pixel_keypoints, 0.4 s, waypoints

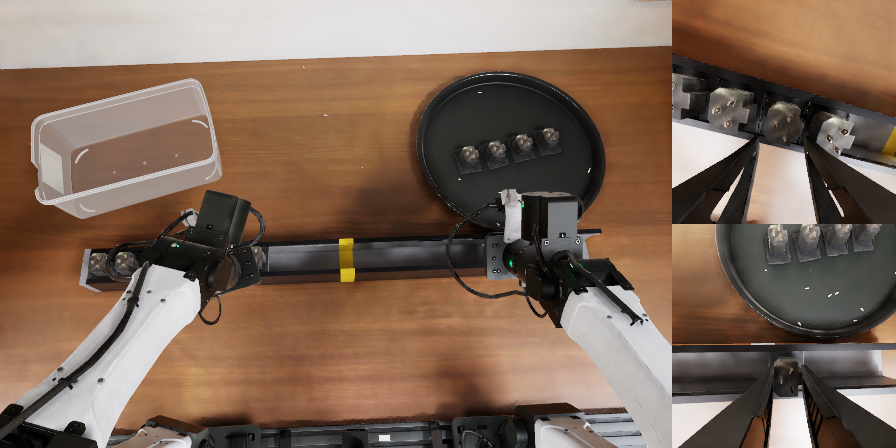R 275 36 747, 4 -13 99, 100 -5 -5, 29. L -174 80 744, -7 13 99, 95 -30 11, 44. Camera 792, -1 -36 -93

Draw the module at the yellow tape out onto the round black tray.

R756543490702520491730518492 L382582520414583516376601513
